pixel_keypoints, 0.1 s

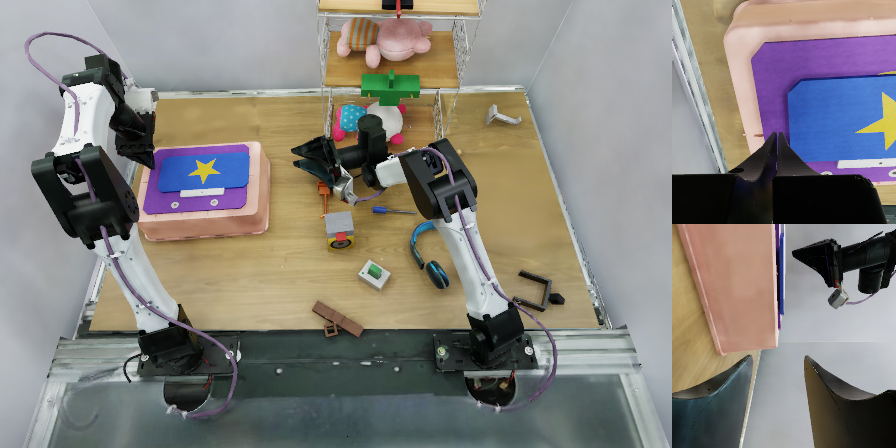R -92 -159 972, -96 25 -11, -3 -49 -87, 44. L -432 -146 932, 1 24 97, 100 -4 0, 0. Camera 861, -2 -49 -87

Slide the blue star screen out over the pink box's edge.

R510385497464412494461390501 L291381509322413508313414508
